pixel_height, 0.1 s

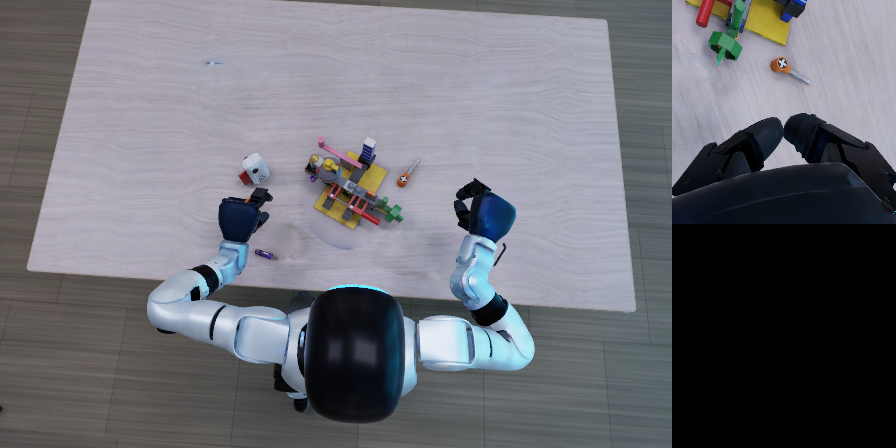R 262 808 240, -30 82 49, 27 -42 86, 0, tips -14 87 123, -12 93 121, -51 51 54. L -162 899 253, 36 77 53, 25 -63 74, 30, tips 3 63 127, 4 100 132, 43 43 56. Camera 996, 0 97 23, 100 0 0

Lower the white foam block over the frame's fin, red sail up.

R462200189501501499500t500501500i500501500m500500500 L258203096488484486507t500501500i500499500m500500500
